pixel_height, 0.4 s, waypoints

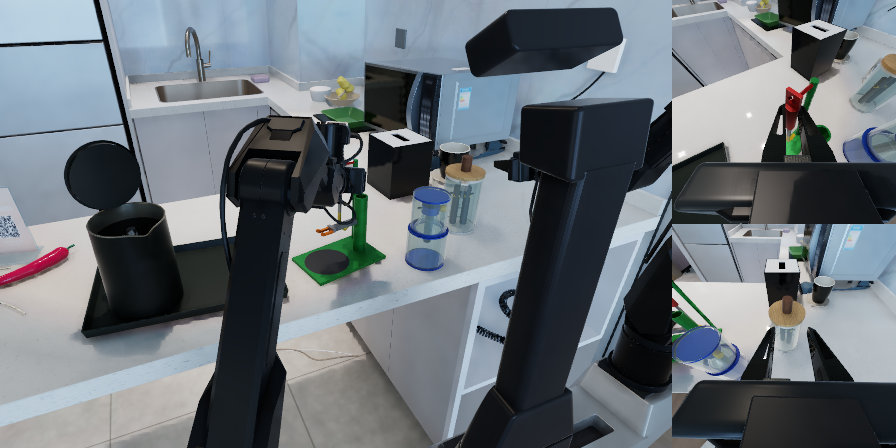R 348 325 833, -38 26 89, 92 0 39, 41. L 11 358 842, 16 30 94, 98 2 -18, 16. Camera 533, 0 49 87, 100 0 0

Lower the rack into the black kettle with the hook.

R507162208500500500501 L345177170499500500484
